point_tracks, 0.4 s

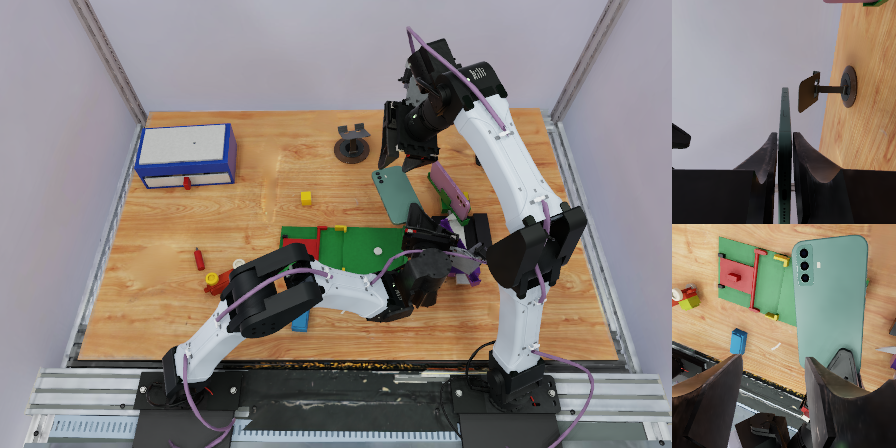R 107 -114 877, -38 20 90, 93 8 37, 45. L 163 -27 942, 25 -80 55, 3 58 82, 8. Camera 958, -2 -52 -85
0: (428.7, 140.2, 0.768)
1: (377.7, 161.0, 0.865)
2: (408.1, 165.5, 0.889)
10: (407.1, 260.6, 0.876)
11: (416.0, 214.8, 0.953)
12: (417.5, 206.6, 0.931)

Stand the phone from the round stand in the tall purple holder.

0: (420.8, 130.6, 0.783)
1: (359.7, 147.5, 0.857)
2: (385.0, 163.6, 0.890)
10: (407.2, 260.6, 0.875)
11: (416.3, 213.6, 0.950)
12: (417.4, 207.7, 0.934)
